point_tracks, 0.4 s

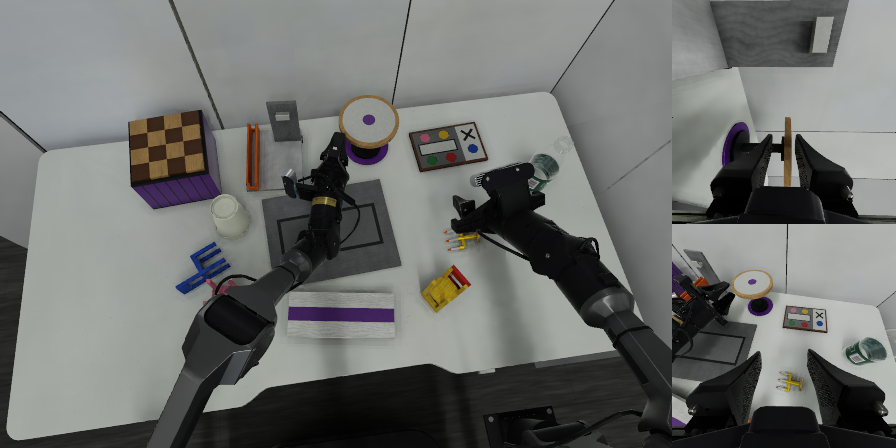R 238 -47 754, -23 -40 89, 94 -31 11, 58. L 5 -163 888, 17 -91 38, 3 -38 -93, 30. Camera 860, 0 -37 -93
0: (516.5, 224.1, 0.647)
1: (453.9, 203.4, 0.749)
2: (495.2, 189.5, 0.758)
10: (328.2, 196.3, 0.843)
11: (338.8, 136.8, 0.865)
12: (338.1, 150.3, 0.911)

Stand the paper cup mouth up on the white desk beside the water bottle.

0: (516.5, 224.0, 0.647)
1: (453.7, 203.3, 0.749)
2: (495.4, 189.4, 0.758)
10: (304.6, 207.6, 0.807)
11: (321.2, 141.2, 0.823)
12: (309.1, 170.0, 0.908)
